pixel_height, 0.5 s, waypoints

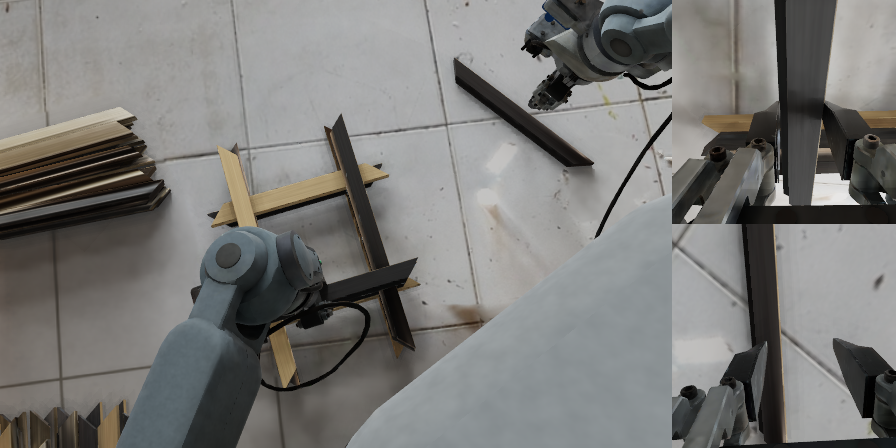R 297 1126 467, -14 98 11, 64 0 77, 45. L -14 1100 170, 24 97 8, -29 -1 96, 26. Camera 1188, 0 97 24, 100 0 0

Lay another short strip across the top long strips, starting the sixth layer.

R523105052500500500501 L326297083499500500523
